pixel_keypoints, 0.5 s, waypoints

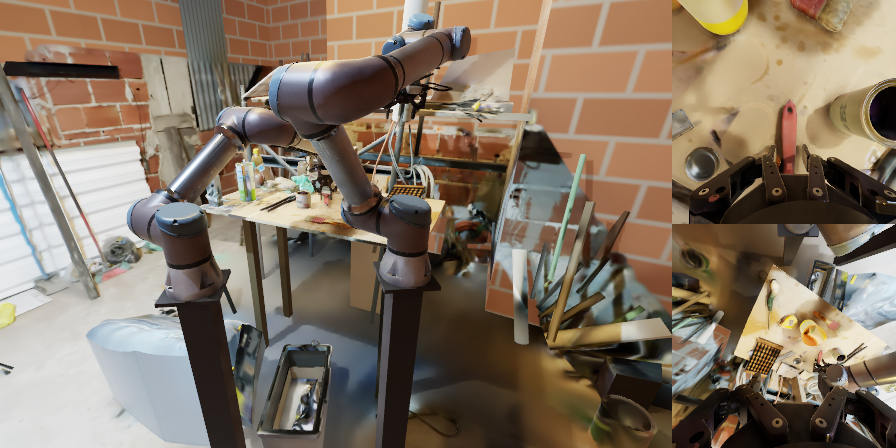R 227 -381 1152, -5 62 78, -100 1 -8, 87. L -50 -132 1607, 1 92 40, -100 3 -4, 44. Camera 1443, -1 -92 -39

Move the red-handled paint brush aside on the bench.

L490428500481463500499463501
